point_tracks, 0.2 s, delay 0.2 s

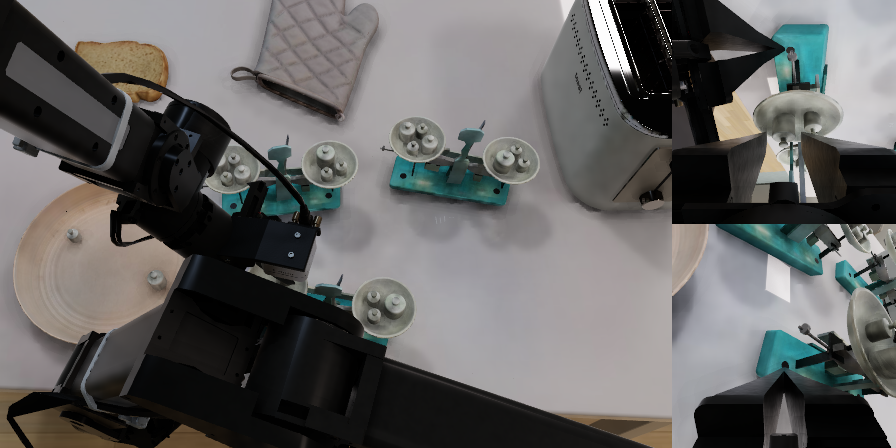R -87 114 708, 50 -34 80, 75 -30 -59, 0. L -60 71 638, 54 53 65, 26 -84 47, 29. Camera 711, 1 -47 -88
0: (190.5, 377.3, 0.612)
1: (255.5, 323.7, 0.714)
2: (267.1, 320.2, 0.703)
10: (200.8, 232.3, 0.559)
11: (286.1, 271.1, 0.649)
12: (272.2, 312.9, 0.626)

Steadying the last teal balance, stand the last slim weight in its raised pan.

0: (193.0, 380.1, 0.617)
1: (257.8, 330.0, 0.720)
2: (269.6, 326.7, 0.709)
10: (173.2, 209.2, 0.537)
11: (264.5, 255.3, 0.626)
12: (251.1, 292.7, 0.605)
